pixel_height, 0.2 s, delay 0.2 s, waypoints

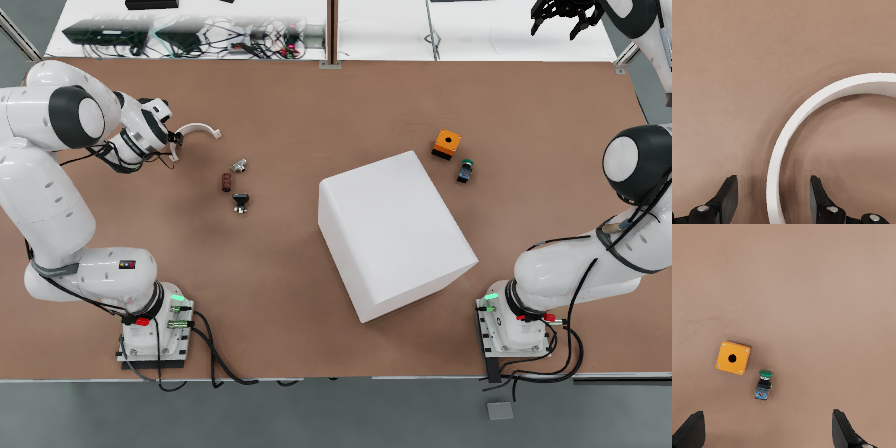R 548 644 793, 2 100 5, 99 -1 -16, 90. L -566 1103 792, 3 94 33, 100 0 -10, 54. Camera 1130, 2 92 40, 100 -2 0

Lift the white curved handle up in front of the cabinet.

L173141025500500500501
